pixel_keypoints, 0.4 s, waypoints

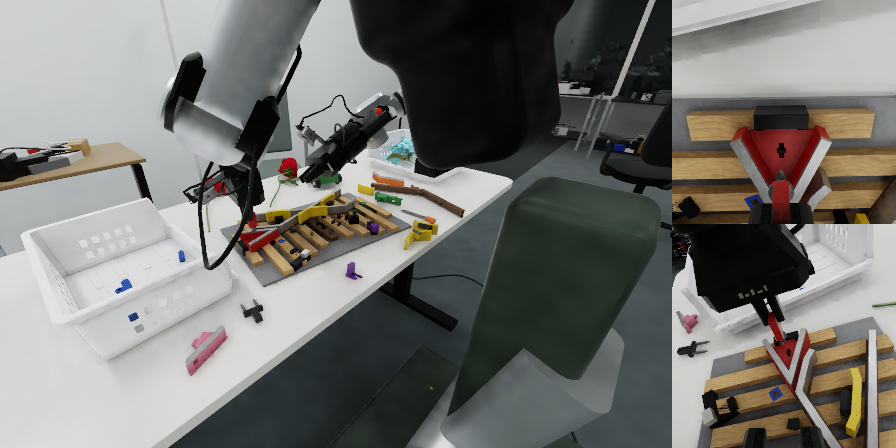R -80 -119 830, -71 64 -27, -49 -18 86, 20. L -213 -25 757, 1 87 49, -57 -39 72, 10. Camera 447, 0 -88 -48

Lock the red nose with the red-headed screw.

R498393505471435504463432500 L405420506411487501414492510
